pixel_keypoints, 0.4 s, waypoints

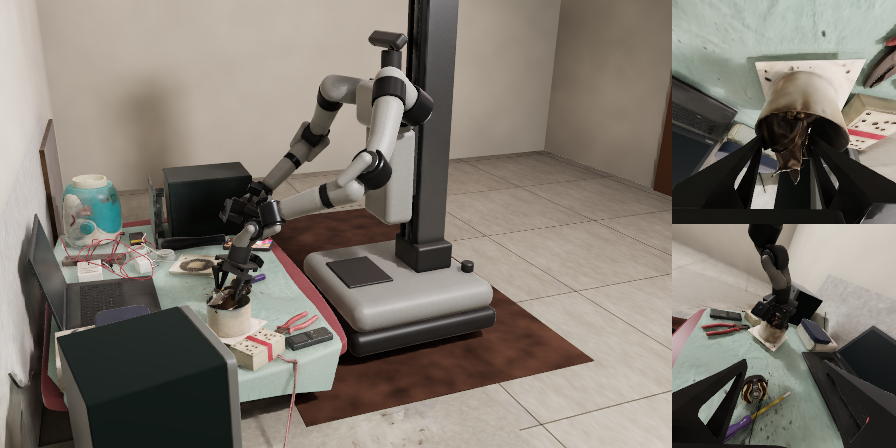R -289 4 1930, -3 49 -87, -90 -40 -20, 89. L -288 183 1700, -31 95 11, 86 32 -39, 55. Base. Camera 873, 0 -94 -34

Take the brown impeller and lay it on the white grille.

R411474500421513500388491500 L404489483396555498385547487
